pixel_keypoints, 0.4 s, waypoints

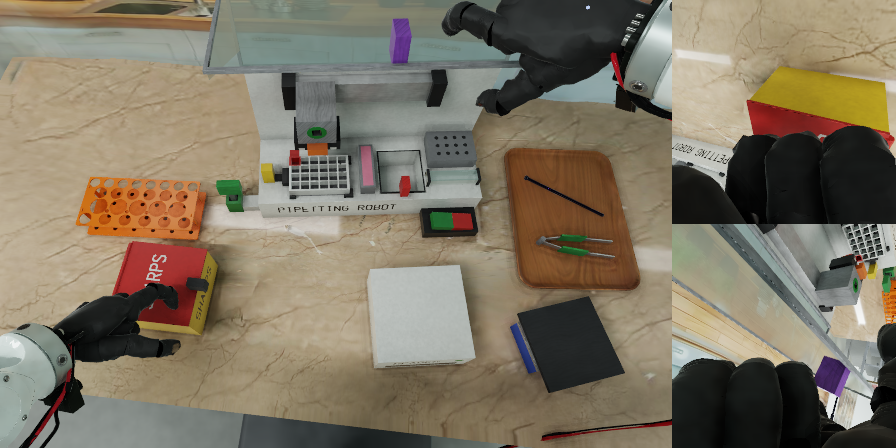R 152 -169 460, -37 22 90, 45 89 -3, 61, tips -47 -100 188, -28 -183 208, -24 -119 108, -11 -113 98, 0 -120 88. L -245 156 639, 66 48 58, -24 -59 77, 62, tips -65 115 201, -51 186 198, -32 128 106, -16 126 95, -5 130 83. Camera 777, 1 -41 -91

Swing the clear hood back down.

R723216575615265558651368557t500500500i500500500r500500500l500500500 L248615500332628503329699497t500500500i501499500
